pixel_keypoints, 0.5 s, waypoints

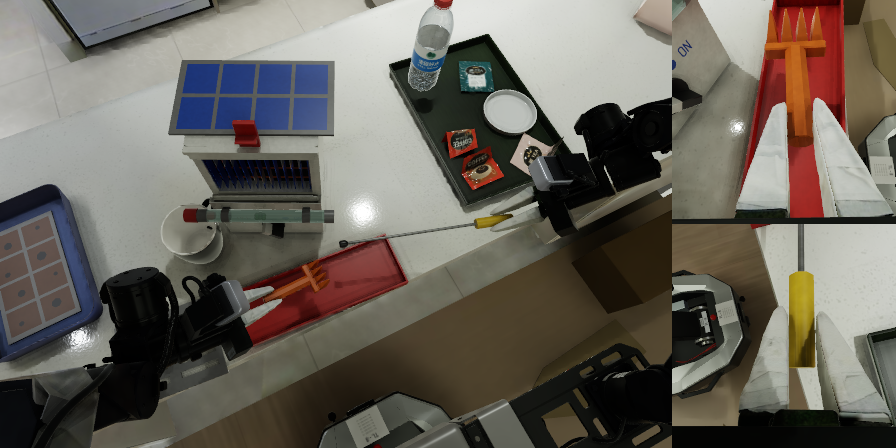R 260 -7 671, -77 36 53, -15 -90 40, 16. L -99 109 612, 77 -26 58, 48 83 -27, 15. Camera 717, 0 -38 -93

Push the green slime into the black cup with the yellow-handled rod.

R792453465704498478700481469 L364675568443642559438625554
